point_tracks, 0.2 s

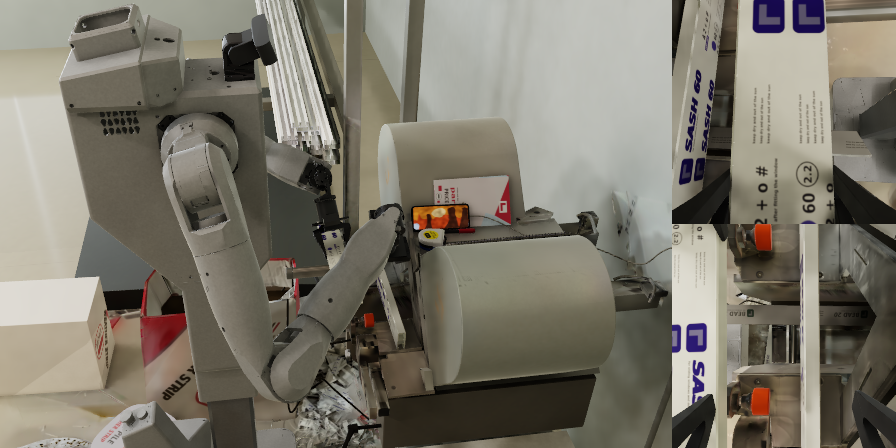R 111 96 1889, -7 48 87, 99 -8 13, 84. L 1 79 2041, 20 98 -4, -98 20 -7, 56. Camera 1340, 0 -83 -56
0: (385.7, 240.1, 1.784)
1: (359.3, 263.6, 1.882)
2: (399.6, 260.0, 1.895)
10: (327.3, 209.9, 2.046)
11: (322.6, 255.4, 2.038)
12: (349.7, 249.8, 2.044)

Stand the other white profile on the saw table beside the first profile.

0: (385.7, 240.1, 1.784)
1: (359.1, 263.7, 1.882)
2: (399.7, 260.0, 1.895)
10: (324.8, 213.5, 2.040)
11: (332.1, 257.1, 2.035)
12: (344.4, 253.1, 2.034)
